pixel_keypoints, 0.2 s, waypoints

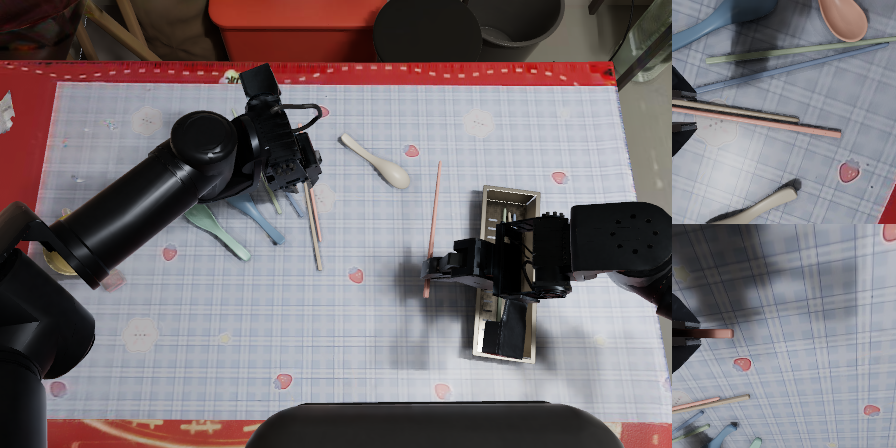R 150 72 831, -57 15 81, -81 -28 -51, 6. L -58 -69 866, 10 21 97, 94 -34 -2, 18. Camera 908, 0 -29 -96

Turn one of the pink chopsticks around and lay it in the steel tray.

R692591480640605490630601497 L456429537468449536450462531
